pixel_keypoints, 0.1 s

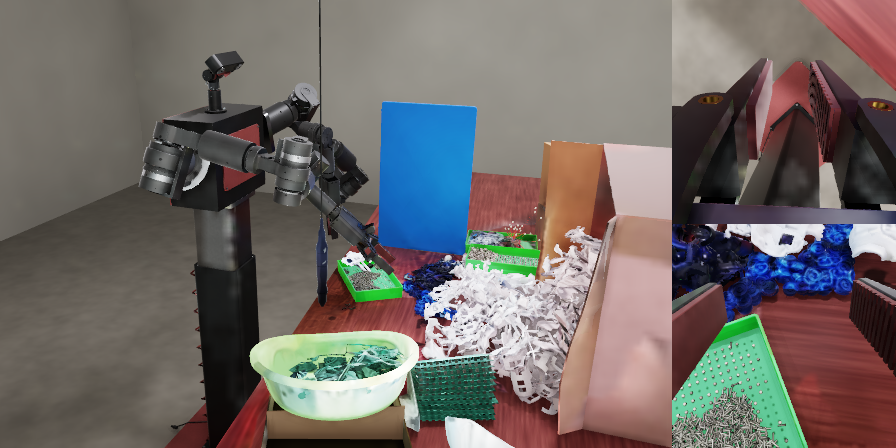R 158 120 1804, 73 67 15, -12 35 -93, 70. L -11 30 2158, 6 87 50, 38 44 -81, 23. Camera 848, 0 -94 -34

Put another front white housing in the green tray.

R538533478571567474565588469 L494467500500518498494508502
